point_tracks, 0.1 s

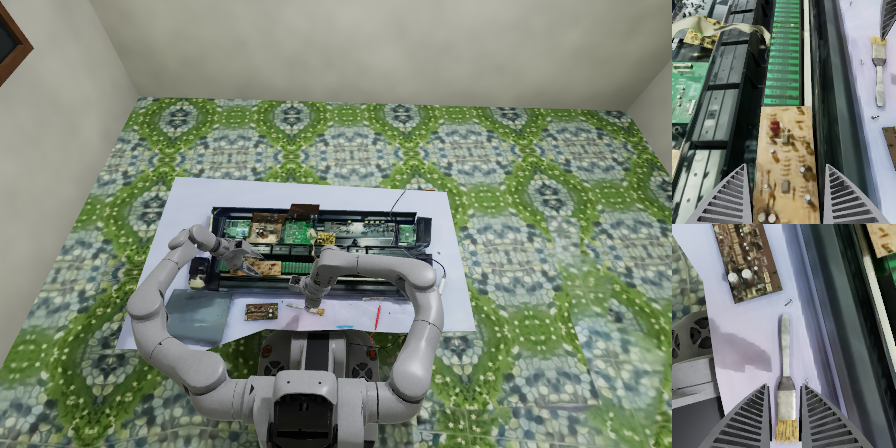R -113 319 1401, -22 49 84, 24 -81 54, 29. L -321 178 1479, 52 41 75, 2 87 -49, 70. Camera 1416, 2 -55 -84
0: (312.6, 294.5, 1.300)
1: (305.9, 310.1, 1.388)
2: (309.3, 298.7, 1.414)
10: (238.8, 256.7, 1.389)
11: (258.6, 276.6, 1.457)
12: (260.5, 256.7, 1.501)

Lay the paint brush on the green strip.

0: (307.7, 296.4, 1.326)
1: (301.6, 311.5, 1.414)
2: (304.9, 300.4, 1.440)
10: (238.7, 256.8, 1.389)
11: (258.6, 276.8, 1.456)
12: (260.5, 256.6, 1.501)
